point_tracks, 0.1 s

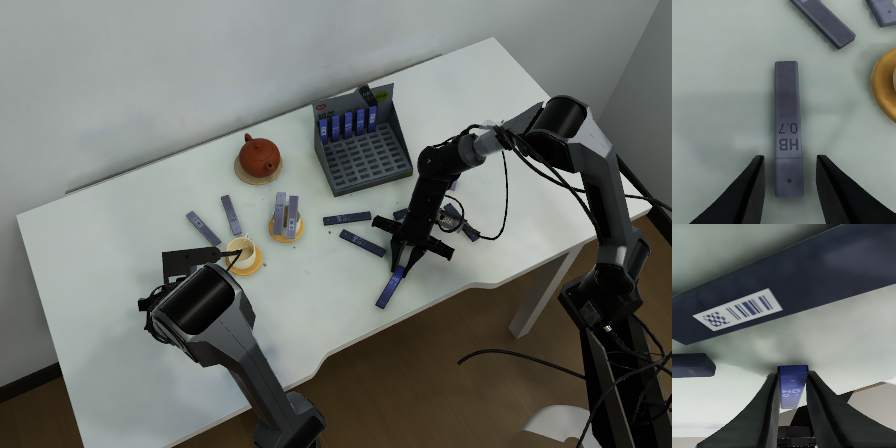R 127 87 1261, -28 87 40, 88 40 -26, 17. L -275 124 1223, -9 -13 99, 99 -11 8, 31. Camera 1123, 0 -54 -84
0: (421.6, 214.6, 1.213)
1: (392.4, 264.6, 1.266)
2: (409.8, 272.6, 1.256)
10: (181.7, 305.6, 1.105)
11: (204.4, 288.1, 1.225)
12: (177.5, 291.2, 1.221)

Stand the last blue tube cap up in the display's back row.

0: (424.9, 207.4, 1.191)
1: (397.5, 258.8, 1.245)
2: (408.3, 263.9, 1.240)
10: (181.7, 305.8, 1.105)
11: (204.4, 288.2, 1.225)
12: (177.3, 291.4, 1.221)
